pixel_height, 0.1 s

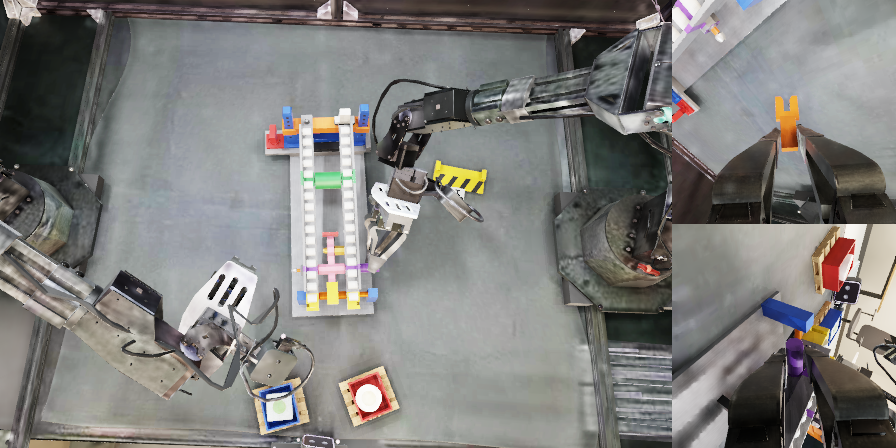R 66 716 159, -20 58 -79, 2 -80 -60, 12. L -138 682 116, 5 87 48, -51 44 -74, 12. Camera 784, 1 96 29, 100 -1 0

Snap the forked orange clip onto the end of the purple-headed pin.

R374262067500500500488 L236287105494518506488
